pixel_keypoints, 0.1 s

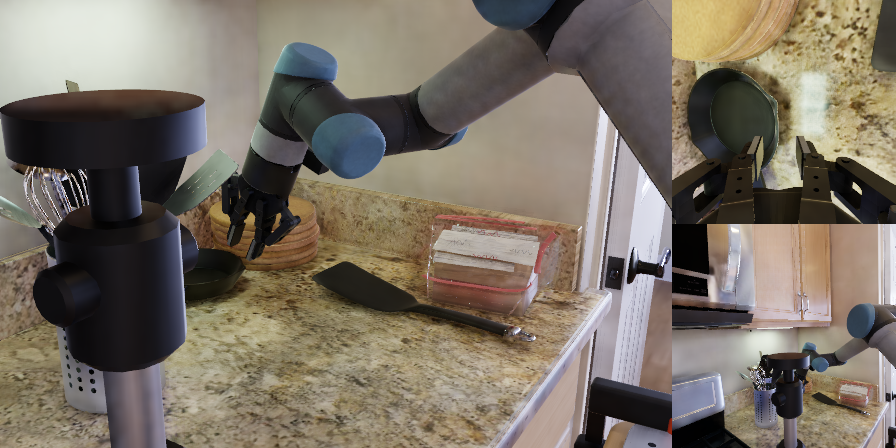R -132 25 1099, -34 80 50, 77 54 -34, 30. Camera 465, 0 -95 -32

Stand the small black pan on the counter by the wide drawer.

R425450513390536511413562512
